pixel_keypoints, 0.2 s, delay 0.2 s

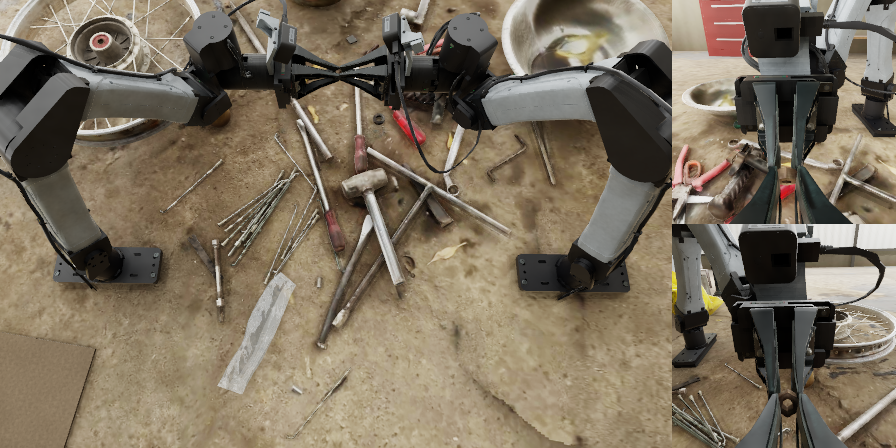R 20 -250 666, -100 -3 3, 4 -95 30, 12. L -8 -250 667, 100 1 -1, -1 95 -30, 12. Camera 767, -1 -29 -96

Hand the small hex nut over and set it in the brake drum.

R585276500512303491512248509 L424274500495285501495265499
